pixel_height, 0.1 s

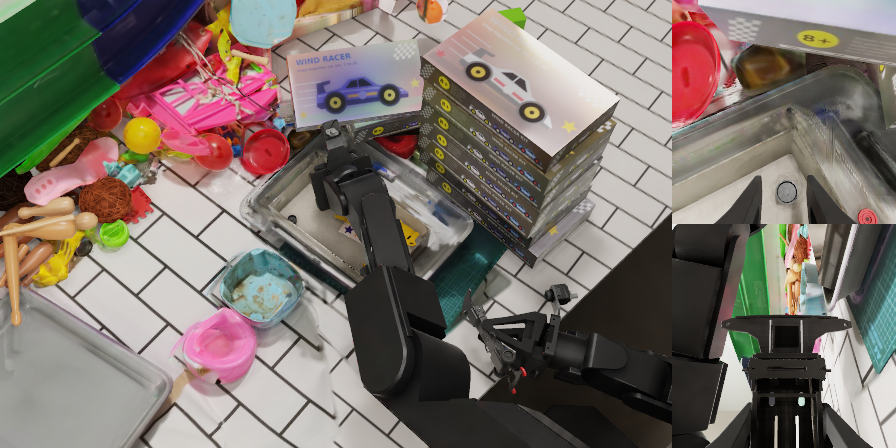R 223 1066 446, -95 0 31, 0 100 0, 35. L -14 1094 752, -30 63 71, 92 0 38, 24. Camera 1151, 0 86 51, 100 0 0

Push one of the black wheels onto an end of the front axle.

R489331085500500500465 L330176040499501500499
